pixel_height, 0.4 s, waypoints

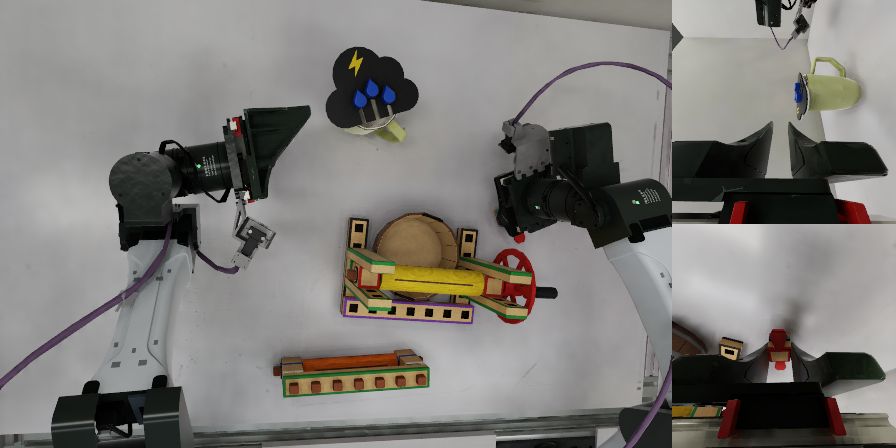R 414 682 -23, -3 100 8, 94 0 34, 31. L 44 536 92, 99 0 17, 0 100 1, 22. Camera 702, 16 98 -6, 99 -16 0

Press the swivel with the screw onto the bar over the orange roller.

R547207102507492501489 L299124166500500500501
